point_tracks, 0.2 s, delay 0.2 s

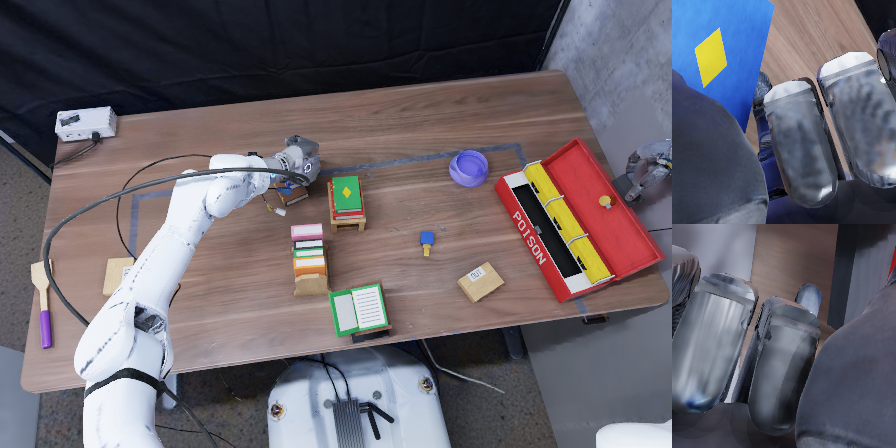R 668 -80 1023, 8 67 74, -43 69 -58, 54, tips -57 -134 241, -55 -199 241, -25 -147 137, -3 -149 134, 15 -155 126. L -106 -144 1078, -35 -42 84, 91 -38 19, 64, tips -79 131 229, -83 210 228, -35 153 129, -16 156 127, 5 164 120. Camera 1038, 0 -44 -90
0: (657.3, 145.9, 0.934)
1: (634.3, 177.9, 1.044)
2: (632.4, 199.2, 1.001)
3: (-0.057, -0.134, 0.241)
4: (-0.055, -0.199, 0.241)
5: (-0.025, -0.147, 0.137)
6: (-0.003, -0.149, 0.134)
7: (0.015, -0.155, 0.126)
10: (305.9, 180.3, 0.977)
11: (307.4, 156.8, 1.086)
12: (274.6, 169.3, 1.070)
13: (-0.079, 0.131, 0.229)
14: (-0.083, 0.210, 0.228)
15: (-0.035, 0.153, 0.129)
16: (-0.016, 0.156, 0.127)
17: (0.005, 0.164, 0.120)

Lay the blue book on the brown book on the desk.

0: (657.4, 145.8, 0.934)
1: (634.4, 177.7, 1.045)
2: (632.5, 199.4, 1.001)
3: (-0.057, -0.135, 0.241)
10: (301.2, 185.4, 1.017)
11: (293.8, 165.6, 1.122)
12: (278.6, 172.0, 1.113)
